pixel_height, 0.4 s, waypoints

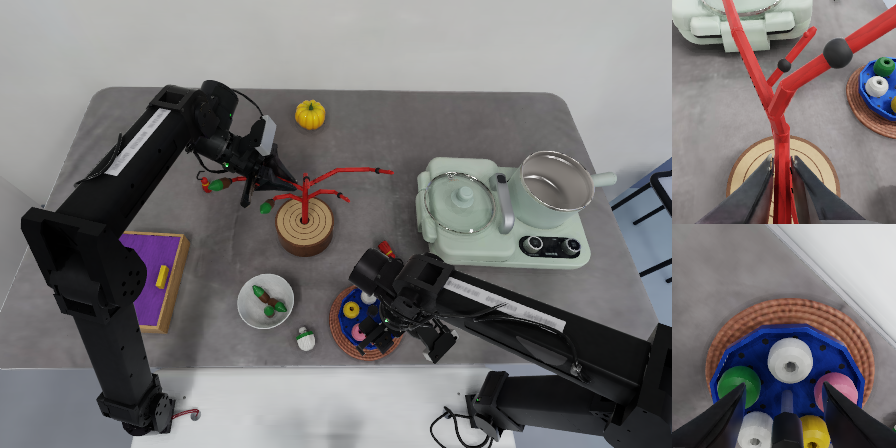R 125 685 149, 2 100 2, -75 3 -66, 45. L -64 573 384, 77 64 -8, -10 0 -100, 8. Camera 770, 4 89 46, 100 -4 0

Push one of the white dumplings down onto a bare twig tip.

R388327085498499500501 L289186189498499505492
